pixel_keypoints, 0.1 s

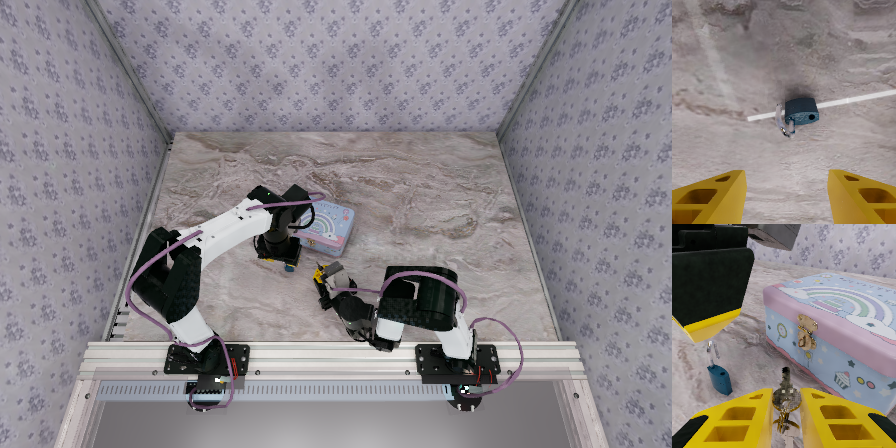R -35 122 940, -52 -67 54, 85 -46 25, 14. L -141 93 943, -3 53 85, 98 20 -9, 42. Camera 945, 0 -50 -86

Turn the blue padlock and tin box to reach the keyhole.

R511625500482574501491567499 L442518499461555500435547501
